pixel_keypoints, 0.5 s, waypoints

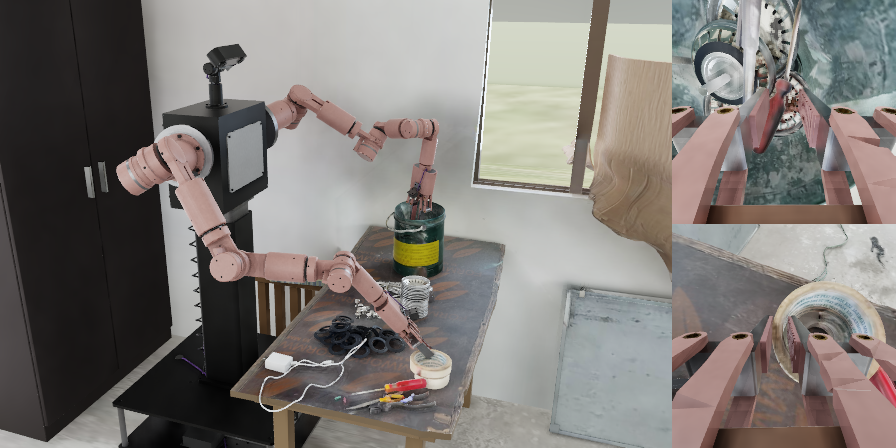R 233 324 1667, 65 71 29, 4 35 -94, 14. L 275 -18 2219, -9 88 47, -63 -42 65, 27. Camera 929, 0 -94 -34

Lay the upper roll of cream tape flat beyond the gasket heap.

R561631499589674495590680503 L585424493576469492584476495
